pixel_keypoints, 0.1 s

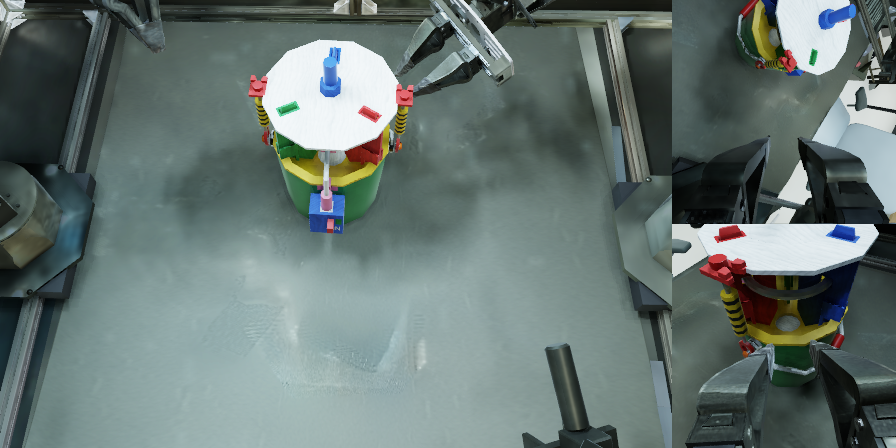R 94 -184 821, -81 58 11, -51 -78 37, 27. L -197 -198 685, 44 69 57, 51 33 -79, 26. Camera 836, -1 -44 -90

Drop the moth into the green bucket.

R652200503583302504565268503 L243104500325229498312223503
